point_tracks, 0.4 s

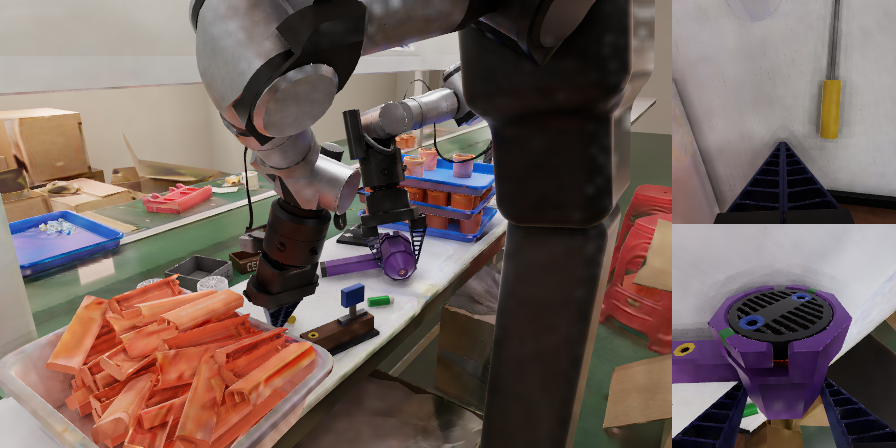R 130 78 959, 17 98 13, 99 -17 0, 68. L -102 174 765, -26 83 48, 74 -15 65, 2. Camera 439, -1 -94 -34
0: (390.1, 204.7, 0.944)
1: (377.9, 265.6, 0.959)
2: (420.0, 258.5, 0.959)
10: (289.9, 272.5, 0.707)
11: (279.8, 327.7, 0.773)
12: (268.5, 331.7, 0.758)

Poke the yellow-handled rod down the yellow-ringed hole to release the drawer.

0: (390.5, 205.6, 0.944)
1: (388.2, 264.7, 0.960)
2: (410.5, 260.9, 0.960)
10: (293.7, 245.7, 0.724)
11: (297.6, 296.6, 0.808)
12: (264.9, 307.7, 0.768)
